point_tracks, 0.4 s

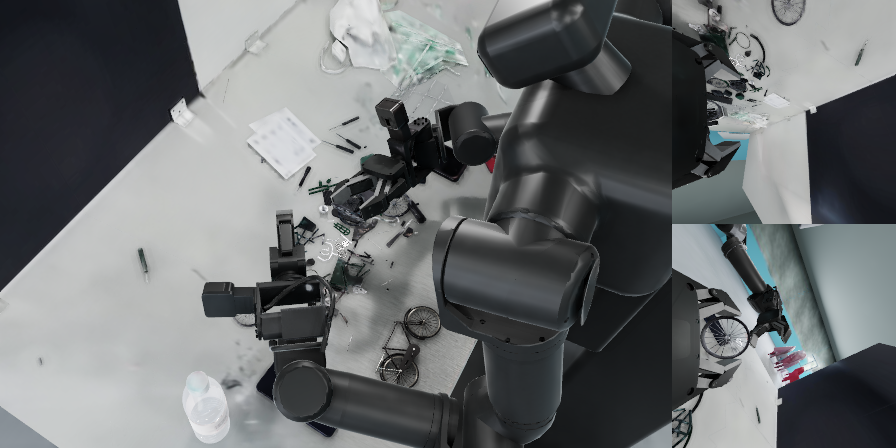R 24 -31 1072, -69 58 -43, -67 -29 68, 67. L -83 18 1022, -10 -58 80, -2 -81 -59, 93. Camera 1071, 0 -55 -84
0: (394.2, 169.4, 1.125)
1: (367.1, 213.4, 1.043)
2: (333.0, 199.9, 1.102)
10: (289.5, 282.2, 0.925)
11: (284.0, 206.6, 0.988)
12: (288.6, 260.8, 1.055)

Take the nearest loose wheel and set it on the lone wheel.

0: (373.5, 169.6, 1.125)
1: (351.5, 201.3, 1.023)
2: (315.1, 193.1, 1.071)
10: (310.1, 281.1, 0.933)
11: (300.5, 202.3, 0.981)
12: (319.3, 246.3, 1.055)
